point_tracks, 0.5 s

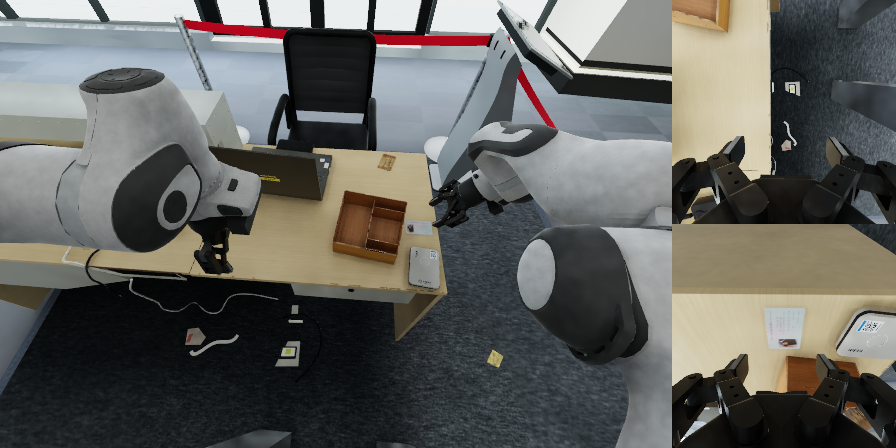R 302 -32 820, -54 43 72, -8 83 -55, 71. L -199 46 524, 0 55 83, -8 83 -55, 85. Camera 744, 0 -56 -83
0: (470.4, 193.4, 0.734)
1: (433.1, 201.7, 0.845)
2: (436.8, 225.8, 0.795)
10: (210.0, 211.1, 0.424)
11: (225.7, 272.6, 0.495)
12: (241.1, 225.2, 0.553)

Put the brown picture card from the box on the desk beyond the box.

0: (475.6, 199.8, 0.616)
1: (431.5, 202.2, 0.729)
2: (432.2, 232.2, 0.688)
10: (209.9, 211.0, 0.424)
11: (225.6, 272.6, 0.495)
12: (241.0, 225.3, 0.552)
